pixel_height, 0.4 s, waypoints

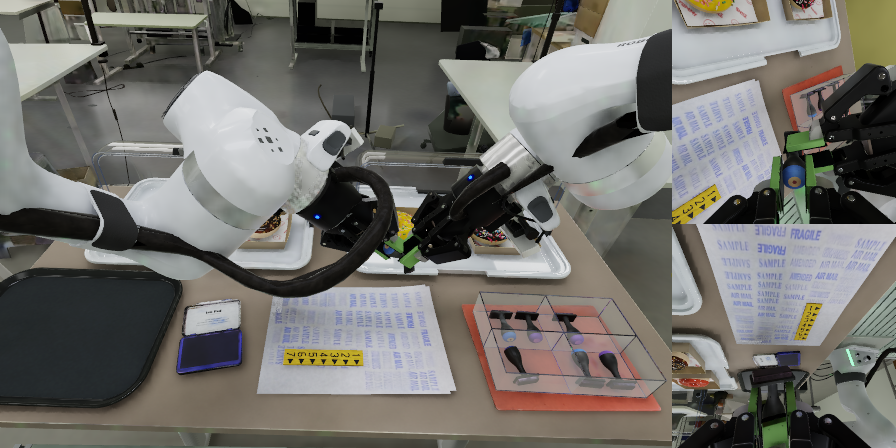R 121 404 428, -64 76 -6, 9 0 -100, 23. L 94 389 427, 72 68 9, 69 -70 -18, 23. Camera 573, 2 63 78, 100 -3 0

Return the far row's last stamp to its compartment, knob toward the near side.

R406254169500500500477 L390247185500500500477
